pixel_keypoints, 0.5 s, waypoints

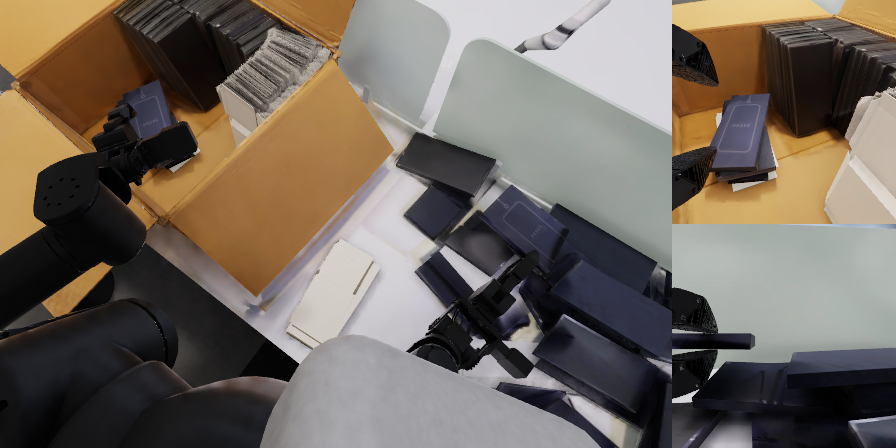R 398 67 811, 74 -58 35, -10 41 91, 16. L -385 -185 787, -19 -46 86, 28 82 50, 61. Camera 900, 0 -33 -94

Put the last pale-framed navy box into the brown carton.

R658604496696544503690550489 L291389497318391500296330495
